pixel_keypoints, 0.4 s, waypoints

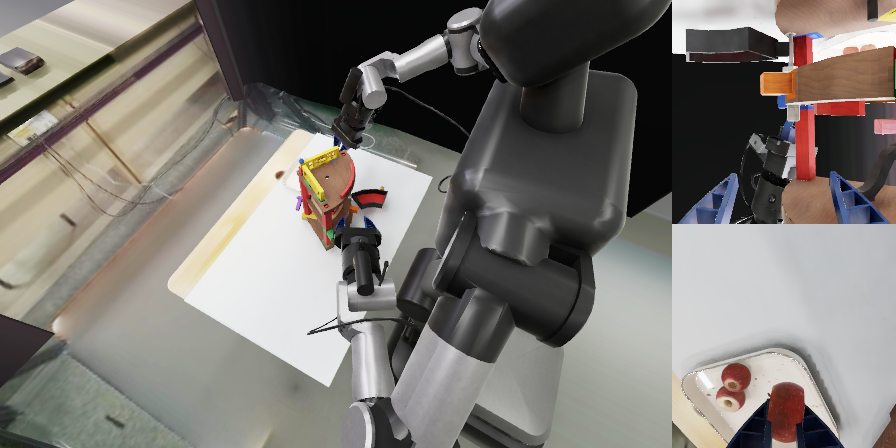R 4 -251 1093, -29 47 83, 63 75 -20, 12. L 52 -13 870, -3 -59 81, -100 2 -2, 54. Camera 910, 0 -51 -86

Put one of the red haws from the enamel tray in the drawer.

R544394429527427435532433436 L522534500503494500533493500
